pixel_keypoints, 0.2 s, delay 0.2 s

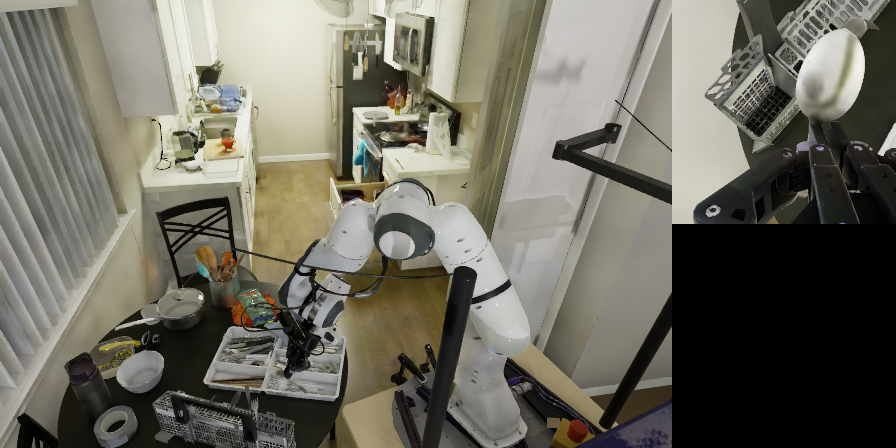R -149 460 1232, -47 87 15, -43 -38 82, 9. Camera 1291, 0 -86 -51

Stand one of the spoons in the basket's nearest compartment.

R476694490447741458444734450
